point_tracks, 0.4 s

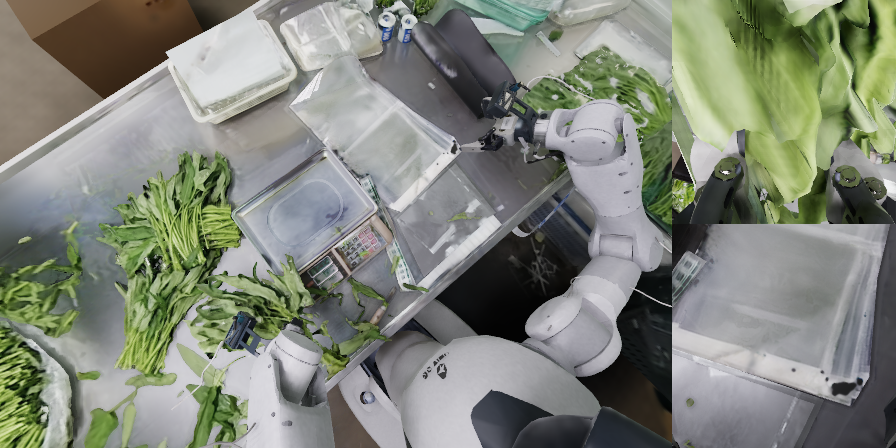R 327 -239 759, -73 -24 64, 47 -85 23, 126. L -110 253 710, -15 11 98, 41 -90 16, 25. Camera 935, 0 -21 -98
0: (522.4, 129.3, 0.683)
1: (456.7, 150.9, 0.742)
2: (478.8, 104.8, 0.776)
10: (288.6, 348.1, 0.592)
11: (292.7, 323.8, 0.714)
12: (284.2, 342.6, 0.706)

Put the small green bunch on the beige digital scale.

10: (298.0, 322.9, 0.601)
11: (299.1, 307.4, 0.720)
12: (294.3, 314.8, 0.717)
